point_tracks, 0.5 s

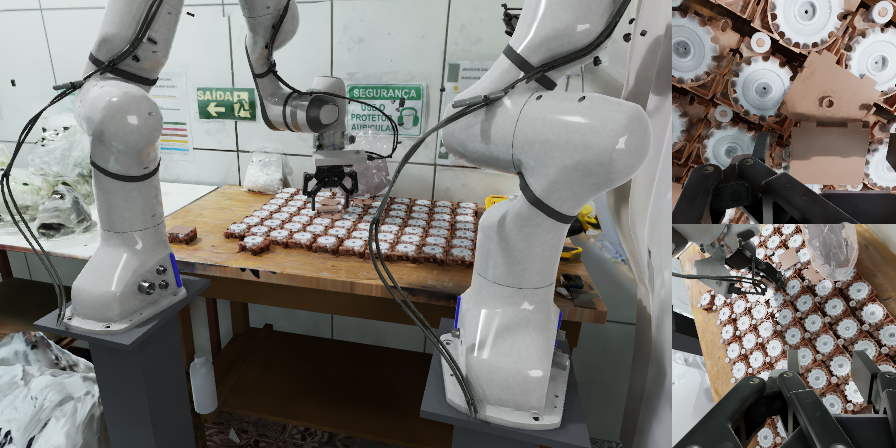R 368 -309 1168, -70 62 34, 58 22 79, 45. L -16 -40 1285, 0 94 35, -98 7 -19, 89. Camera 450, 0 -94 -35
0: (524.9, 63.7, 1.127)
1: (479.9, 93.8, 1.142)
2: (488.6, 105.0, 1.193)
10: (329.9, 166.3, 1.243)
11: (310.4, 210.7, 1.275)
12: (349.4, 208.1, 1.296)

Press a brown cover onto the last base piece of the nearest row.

0: (524.9, 63.6, 1.127)
1: (479.9, 93.8, 1.142)
2: (488.6, 104.9, 1.193)
10: (330.1, 165.9, 1.243)
11: (321.8, 209.6, 1.279)
12: (338.0, 208.7, 1.288)
